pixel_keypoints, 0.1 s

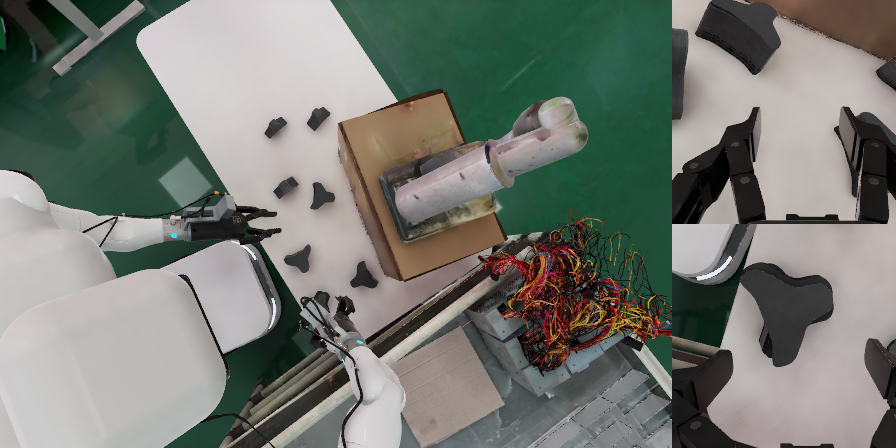R -23 242 1095, -25 -12 96, 63 -77 6, 86. L -174 -5 1149, 91 -7 40, 29 81 -51, 54. Camera 1220, 0 -8 -100

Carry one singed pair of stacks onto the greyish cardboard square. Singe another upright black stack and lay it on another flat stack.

R503655500481651500503610500 L395497500439496516428461503
